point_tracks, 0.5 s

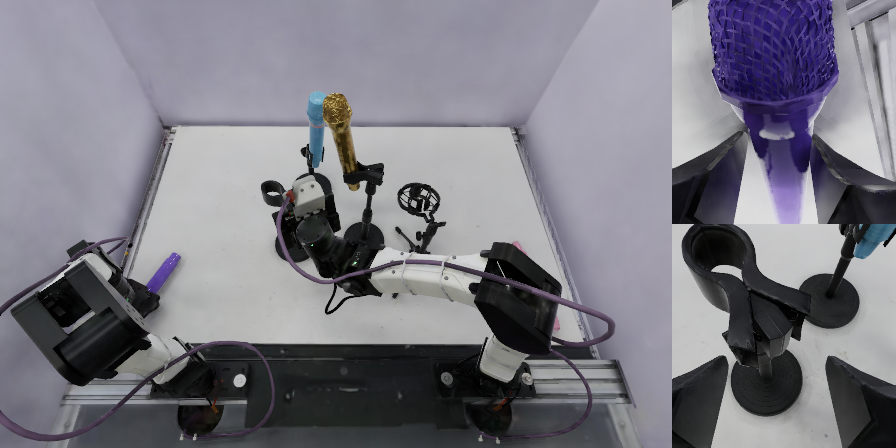R -77 -18 793, -40 -62 68, 90 -38 20, 75. L -462 190 870, -15 57 81, -91 -40 11, 48. Camera 858, 0 -52 -86
0: (321.5, 252.1, 0.712)
1: (280.8, 223.8, 0.784)
2: (320.6, 207.8, 0.803)
10: (129.5, 280.8, 0.773)
11: (133.2, 296.8, 0.874)
12: (157.1, 308.7, 0.866)

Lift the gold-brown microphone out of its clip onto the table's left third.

0: (331.1, 266.2, 0.682)
1: (287.4, 234.9, 0.753)
2: (331.3, 218.0, 0.773)
10: (121.6, 270.9, 0.738)
11: (121.7, 286.8, 0.839)
12: (154.1, 302.7, 0.831)
